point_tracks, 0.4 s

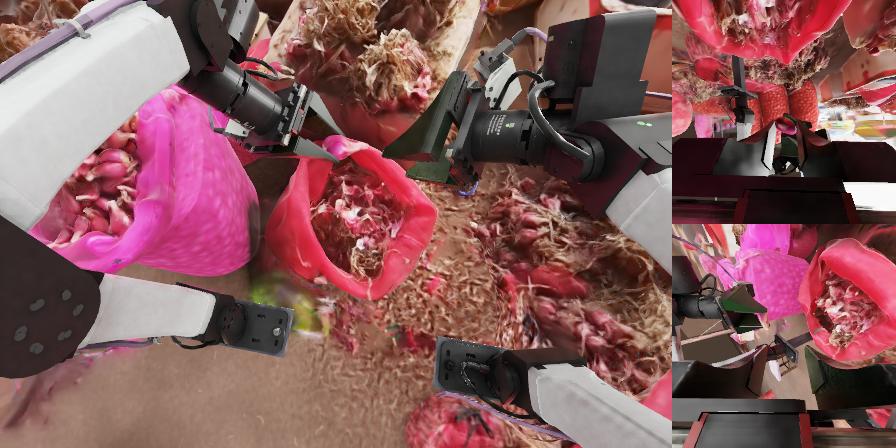R 93 -87 411, -70 -22 68, 62 29 73, 60. L -7 -111 439, 64 30 71, 30 -95 12, 32. Camera 871, -8 -27 -96
0: (500.0, 167.7, 0.329)
1: (390.6, 145.2, 0.382)
2: (417.7, 171.5, 0.440)
10: (263.4, 98.2, 0.354)
11: (336.3, 130.9, 0.442)
12: (325.5, 163.7, 0.436)

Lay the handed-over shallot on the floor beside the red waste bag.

0: (485.4, 165.0, 0.338)
1: (379.0, 141.2, 0.383)
2: (403.9, 167.7, 0.444)
10: (278.7, 109.2, 0.375)
11: (353.4, 146.5, 0.442)
12: (348.9, 159.3, 0.441)
